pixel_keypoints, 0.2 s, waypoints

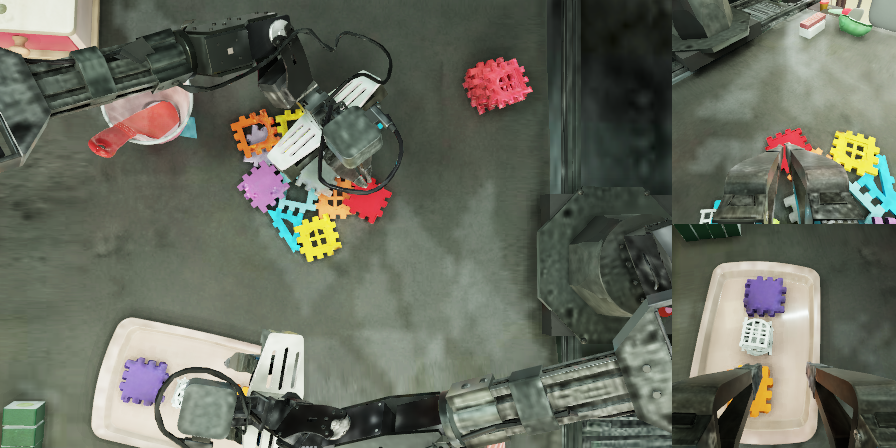R -123 183 745, -63 -5 78, 17 -98 7, 35. L 34 -57 799, 47 62 62, -75 66 -9, 0. Camera 840, 13 -4 -99

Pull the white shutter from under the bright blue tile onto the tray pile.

R481724517420727520425662518 L472313499517424502528407502
